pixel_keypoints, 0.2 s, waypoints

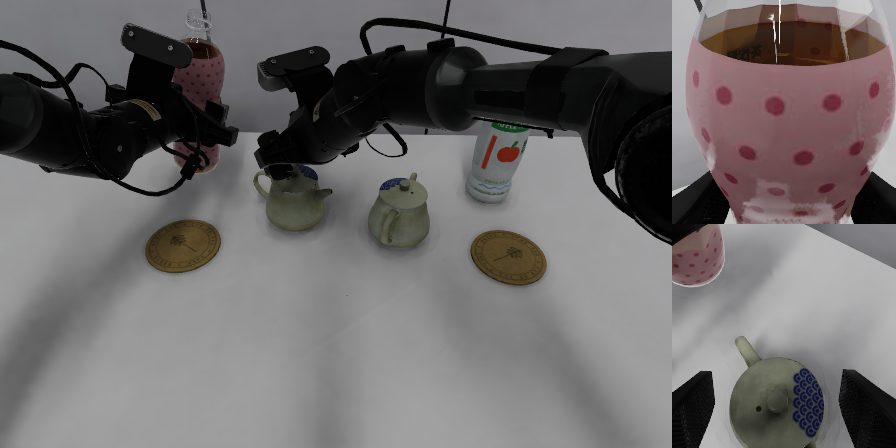R -54 -90 587, -42 12 90, 82 -37 43, 69. L -185 -160 612, 19 -40 90, 94 35 -5, 61. Camera 442, 2 -73 -68

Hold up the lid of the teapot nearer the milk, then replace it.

R526315457452389467516357469 L314349500382333501345312499
